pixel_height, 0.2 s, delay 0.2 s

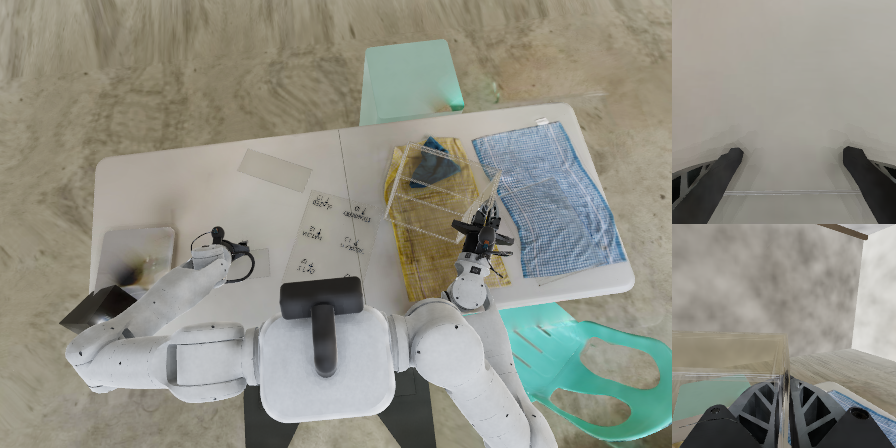R 384 984 401, 35 -4 94, 94 -2 -35, 3. L -343 1280 365, -5 89 46, 99 0 11, 82. Camera 1291, -1 95 32, 100 1 0

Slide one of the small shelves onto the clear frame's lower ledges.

R492198308500500500497 L230253010499500500501
